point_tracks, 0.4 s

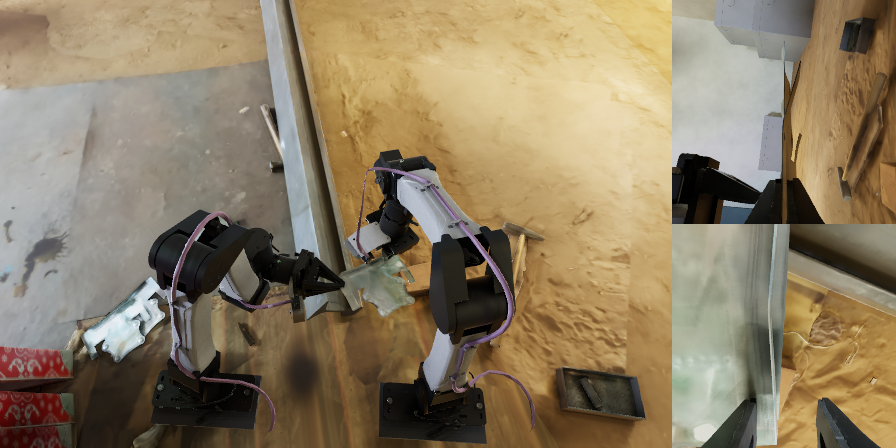R 105 60 889, -11 60 80, -53 -71 46, 25. L 5 124 841, 96 23 -13, -4 63 78, 2. Camera 1023, 0 -53 -85
0: (396.5, 217.9, 0.794)
1: (390.2, 259.0, 0.879)
2: (378.1, 243.7, 0.900)
10: (283.4, 269.8, 0.857)
11: (338.1, 286.6, 0.849)
12: (338.6, 281.2, 0.832)

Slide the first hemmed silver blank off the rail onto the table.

0: (397.2, 217.8, 0.792)
1: (391.7, 260.2, 0.874)
2: (379.2, 244.8, 0.896)
10: (283.5, 270.9, 0.861)
11: (338.1, 286.9, 0.854)
12: (338.7, 281.7, 0.839)
